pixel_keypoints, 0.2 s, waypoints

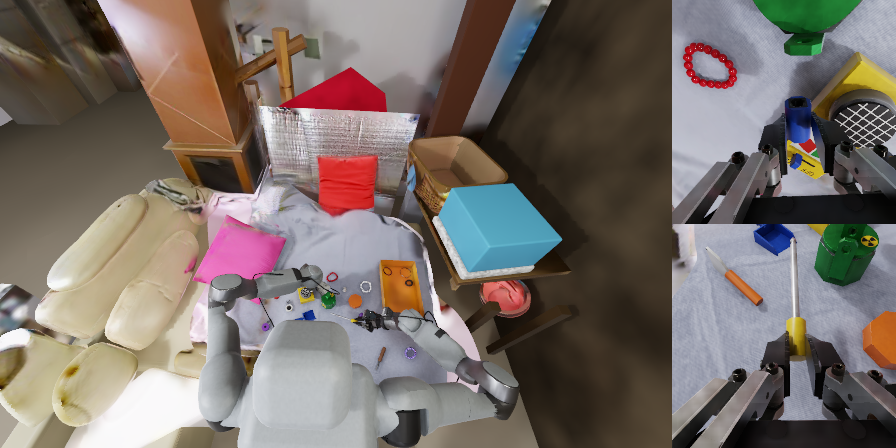R 93 474 1235, -69 25 67, 33 -72 61, 15. L -115 329 1370, -6 33 94, -63 72 -29, 20. Camera 1330, 2 -65 -76

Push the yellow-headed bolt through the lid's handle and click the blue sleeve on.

R538650494519646508521641499 L478587500478593502480589498
